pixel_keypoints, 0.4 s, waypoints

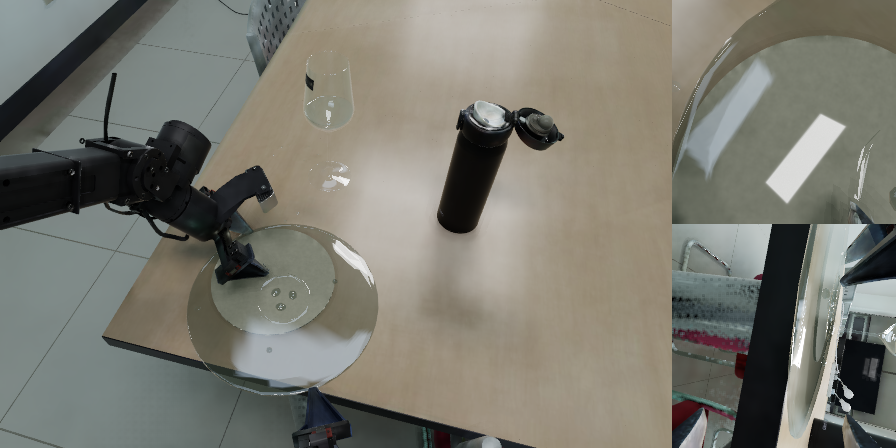R -22 229 568, -21 -56 80, -7 -81 -58, 65. L -123 38 703, 55 43 71, 37 63 -68, 87. Camera 593, 0 -62 -78

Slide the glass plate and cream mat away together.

R503899500485810498479754502 L365517465438611456422540464
